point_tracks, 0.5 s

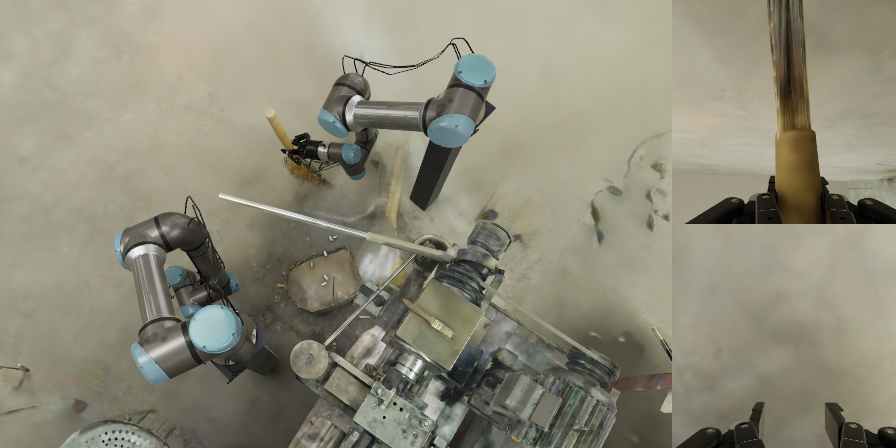R -503 259 2273, 22 25 94, 6 -97 24, 52. L -201 -308 2253, -87 -15 47, -30 91 -28, 31. Camera 2389, 0 -31 -95
0: (198.2, 283.7, 2.160)
1: (210.7, 297.0, 2.265)
2: (212.7, 279.2, 2.282)
10: (311.3, 149.6, 2.196)
11: (283.8, 152.8, 2.246)
12: (288.0, 141.6, 2.260)

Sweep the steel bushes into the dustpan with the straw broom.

10: (311.7, 149.9, 2.198)
11: (286.5, 149.8, 2.258)
12: (286.3, 144.9, 2.252)
